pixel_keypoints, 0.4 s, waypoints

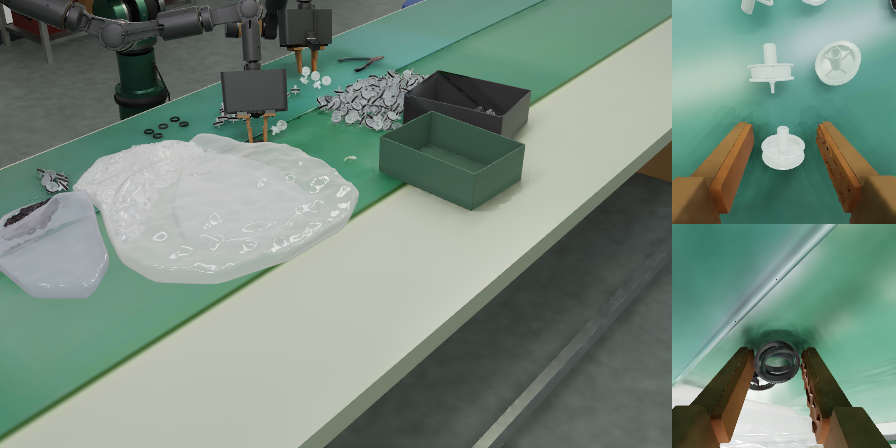R -173 -192 1858, 5 99 16, 99 -7 9, 24. L -76 -407 2181, 3 98 20, -85 13 -51, 34. Camera 826, 0 -85 -53

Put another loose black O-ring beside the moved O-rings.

R416280495411362496428361496 L469182488462253489478253487
